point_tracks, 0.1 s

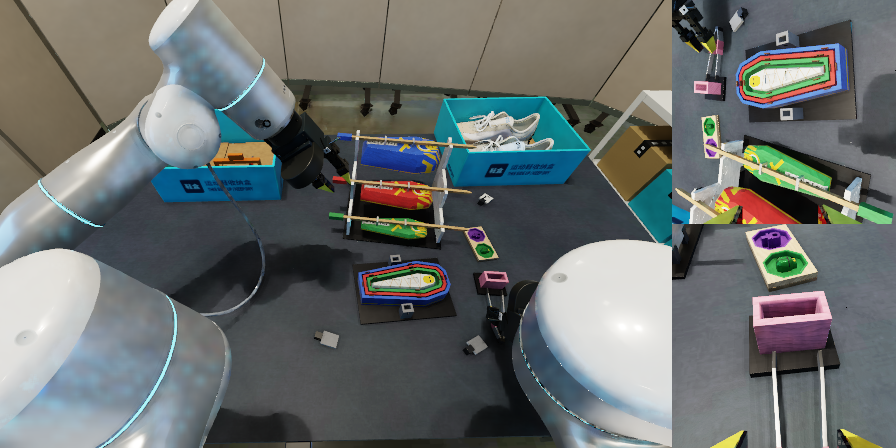R 384 208 715, 9 1 100, 99 13 -9, 47. L 8 -88 648, 57 49 66, -82 36 44, 40. Camera 736, 0 -61 -79
0: (530.1, 331.2, 0.595)
1: (487.6, 311.7, 0.718)
2: (517.6, 316.3, 0.711)
10: (303.0, 144.0, 0.569)
11: (328.3, 187.9, 0.661)
12: (352.0, 175.6, 0.635)

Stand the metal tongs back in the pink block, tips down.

0: (530.9, 333.4, 0.598)
1: (488.1, 313.1, 0.720)
2: (518.5, 317.7, 0.714)
10: (303.1, 143.9, 0.569)
11: (328.2, 187.9, 0.661)
12: (352.0, 175.6, 0.635)
